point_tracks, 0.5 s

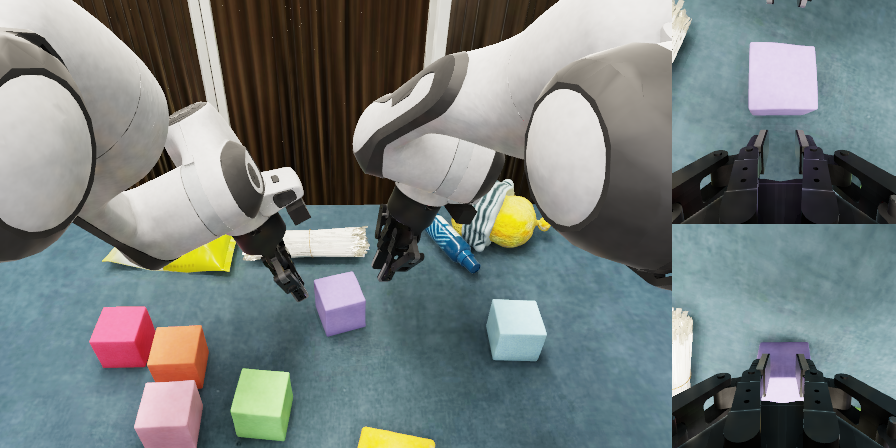R 79 68 877, -31 77 56, 28 63 -72, 24. L -64 98 854, 39 71 58, 28 51 -81, 24. Camera 733, -2 -75 -66
0: (412.2, 208.0, 0.810)
1: (379.4, 256.6, 0.893)
2: (388.5, 274.8, 0.861)
10: (260.8, 232.3, 0.784)
11: (299.1, 293.5, 0.836)
12: (293.1, 276.9, 0.872)

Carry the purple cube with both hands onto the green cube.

0: (397.7, 234.9, 0.842)
1: (367.3, 279.7, 0.924)
2: (375.9, 298.1, 0.892)
10: (277.1, 255.9, 0.819)
11: (312.5, 313.1, 0.872)
12: (305.9, 296.4, 0.907)
